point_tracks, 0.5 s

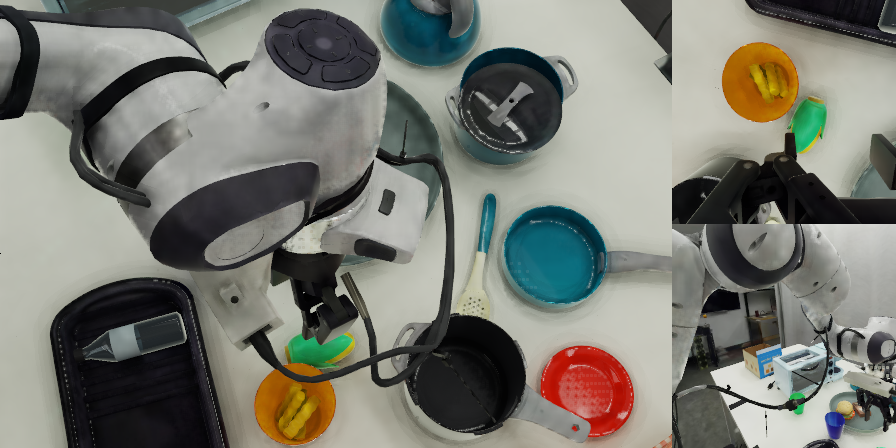R -35 72 803, -7 51 85, -51 -76 41, 58. Camera 918, 0 -38 -93
0: (303.3, 237.4, 0.700)
1: (319.0, 336.9, 0.787)
2: (277.5, 270.0, 0.819)

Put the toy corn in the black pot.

0: (330.7, 250.1, 0.739)
1: (345.4, 345.8, 0.823)
2: (305.9, 281.3, 0.857)
